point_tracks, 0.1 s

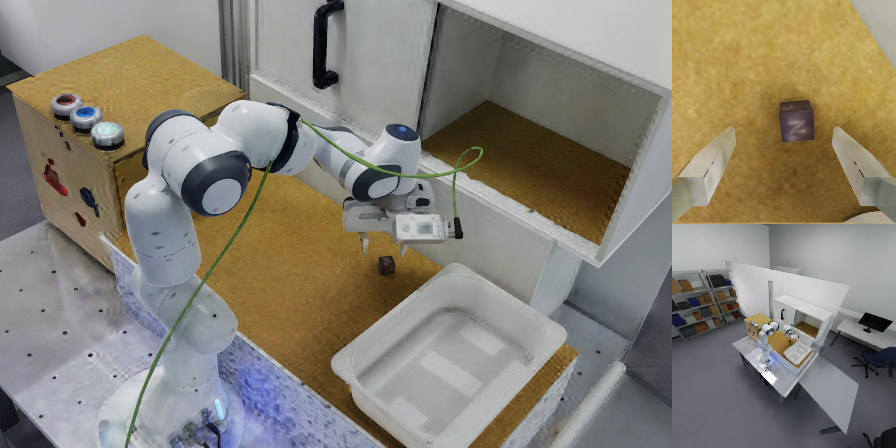R 108 63 1687, -7 75 66, 99 -3 14, 80. Camera 1199, 6 -76 -65
0: (389.6, 211.7, 1.608)
1: (362.0, 252.5, 1.680)
2: (404.8, 250.9, 1.694)

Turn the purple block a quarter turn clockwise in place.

0: (392.9, 210.8, 1.606)
1: (365.7, 252.6, 1.677)
2: (408.4, 250.3, 1.691)
